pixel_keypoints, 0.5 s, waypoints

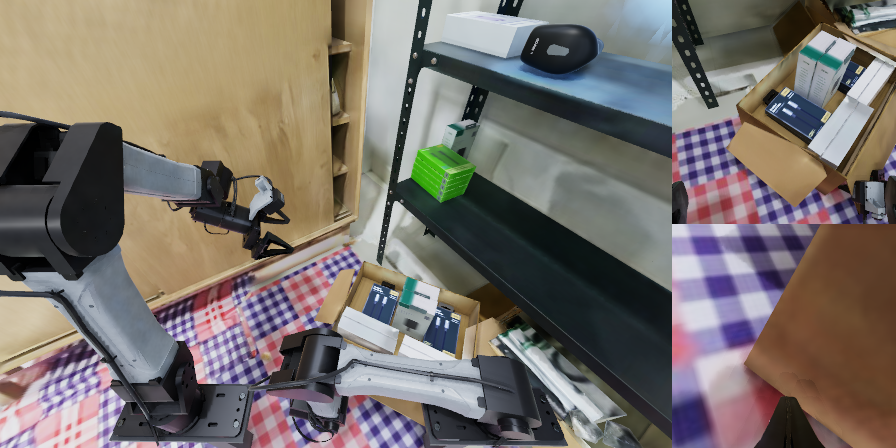R 4 429 823, 9 -15 98, 93 -35 -14, 0. L -116 21 627, 82 29 50, 21 65 -73, 98. Camera 931, -1 -71 -70

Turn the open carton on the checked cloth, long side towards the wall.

R500753509501708507507705507 L394485484450537485445481490
